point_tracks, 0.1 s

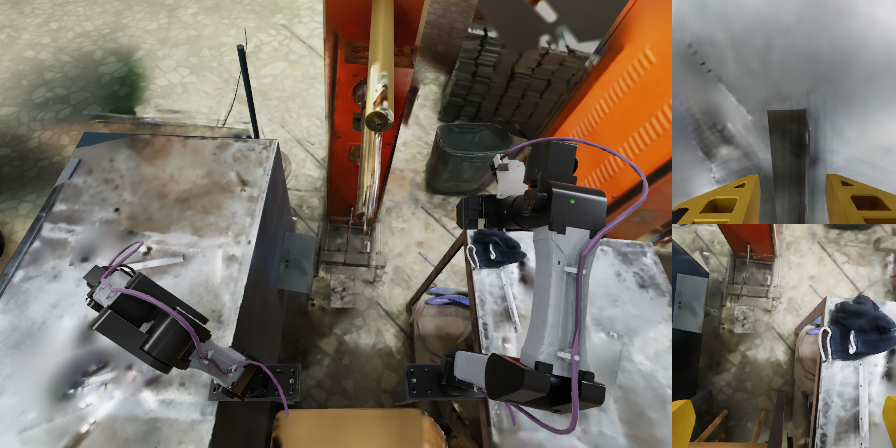R 309 -20 708, -3 1 100, 100 -2 3, 93. L -440 244 891, -3 49 87, 41 -79 46, 29. Camera 921, 1 -49 -87
0: (522.4, 211.4, 0.588)
1: (461.3, 214.7, 0.706)
2: (516.4, 213.9, 0.710)
10: (141.8, 306.1, 0.787)
11: (169.1, 311.1, 0.902)
12: (156.9, 328.7, 0.880)

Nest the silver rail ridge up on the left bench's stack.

0: (522.5, 211.4, 0.588)
1: (461.3, 214.7, 0.706)
2: (516.4, 213.9, 0.710)
10: (146.1, 307.1, 0.792)
11: (174.2, 312.1, 0.908)
12: (162.9, 329.4, 0.886)
